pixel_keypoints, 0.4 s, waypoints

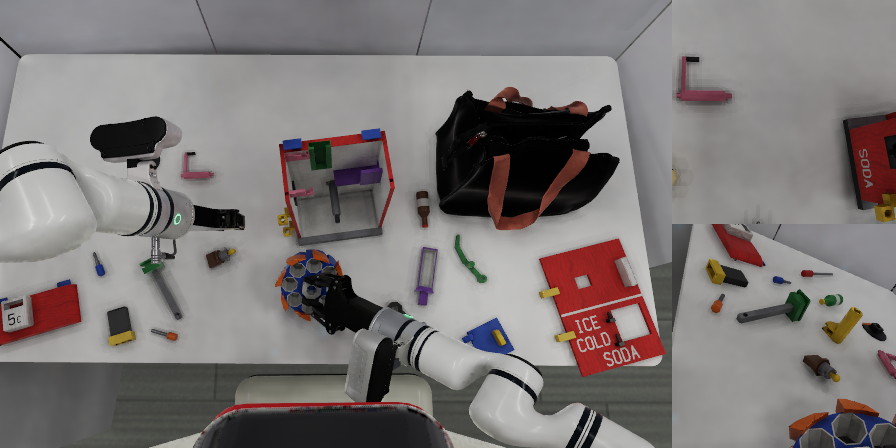R -35 107 778, -72 -26 64, 12 -96 -26, 30. L -158 -1 719, 27 7 96, 96 -5 -26, 26. Camera 866, 0 -25 -97

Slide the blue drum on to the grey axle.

R547642498490599496489583501 L345488500408498499377501501
